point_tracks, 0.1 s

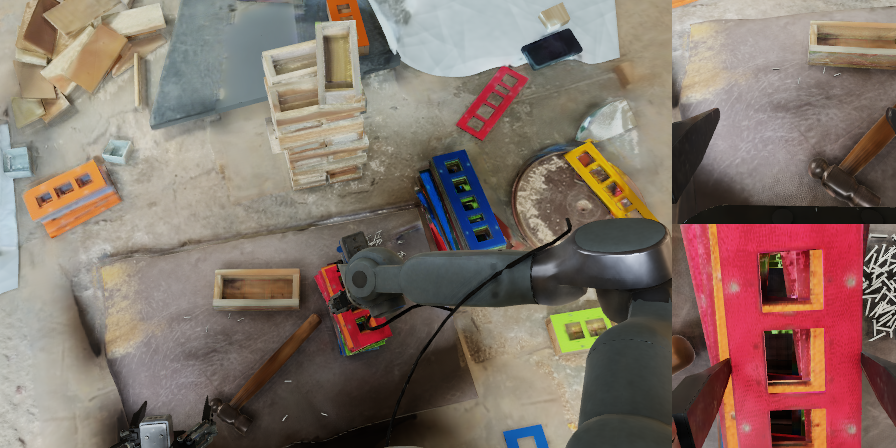R 45 160 1151, -5 27 96, 94 -31 14, 82. L -267 294 937, -8 -48 87, 100 -8 5, 101. Camera 1161, 0 -42 -91
0: (363.5, 292.6, 1.035)
1: (334.5, 309.4, 1.143)
2: (380.4, 293.0, 1.158)
10: (163.7, 459.3, 0.832)
11: (213.5, 395.4, 0.939)
12: (140.8, 402.4, 0.934)

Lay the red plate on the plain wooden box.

0: (362.1, 288.9, 1.014)
1: (342.0, 302.9, 1.126)
2: (369.9, 292.9, 1.134)
